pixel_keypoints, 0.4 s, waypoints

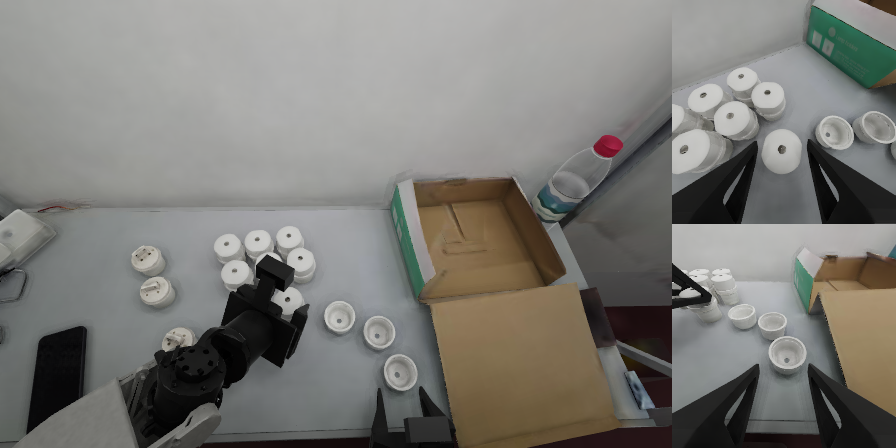R 94 249 472, -4 -53 85, 100 -1 3, 58. L -77 123 519, 34 -20 92, 88 41 -23, 60. Camera 565, 3 -54 -84

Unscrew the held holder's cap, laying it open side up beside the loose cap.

R586887500536759500593757500 L401728581471658535428621536
